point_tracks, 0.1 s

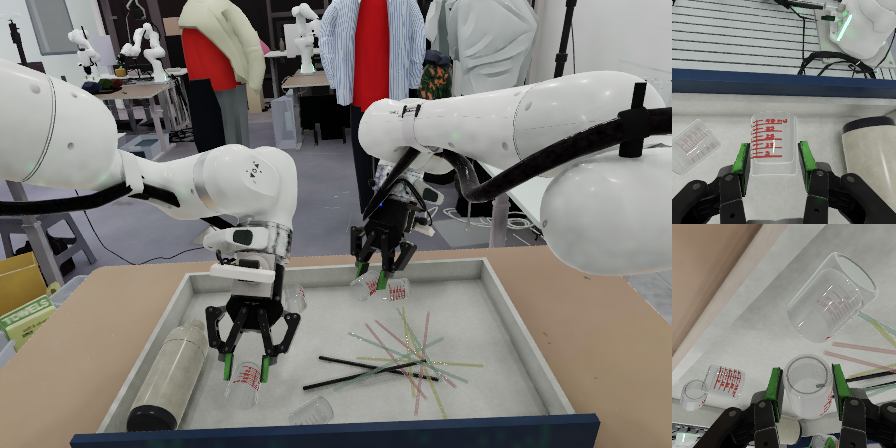R 69 109 859, -25 96 9, 76 25 -60, 41. L -127 215 630, -7 94 -33, -100 -8 0, 41. Camera 556, -7 -89 -45
0: (387.6, 220.2, 0.848)
1: (359.0, 275.3, 0.877)
2: (384.6, 285.5, 0.840)
10: (257.6, 291.9, 0.669)
11: (225.0, 374.3, 0.630)
12: (268.3, 377.6, 0.630)

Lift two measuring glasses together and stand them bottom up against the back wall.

0: (387.6, 216.3, 0.844)
1: (367.1, 275.0, 0.860)
2: (375.9, 278.4, 0.848)
10: (258.2, 292.6, 0.671)
11: (239.8, 376.0, 0.631)
12: (255.0, 377.1, 0.631)
